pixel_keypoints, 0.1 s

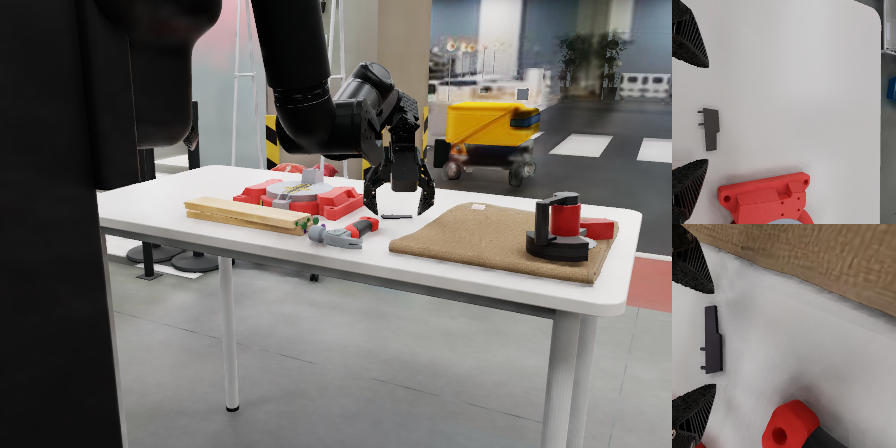R 130 -15 1319, 2 74 68, -100 -1 4, 83. L -350 -161 1397, 26 65 71, 89 13 -44, 83. Camera 349, 0 -96 -27

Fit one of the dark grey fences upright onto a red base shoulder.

R564424501583491501538491500 L320331500362396501329391499
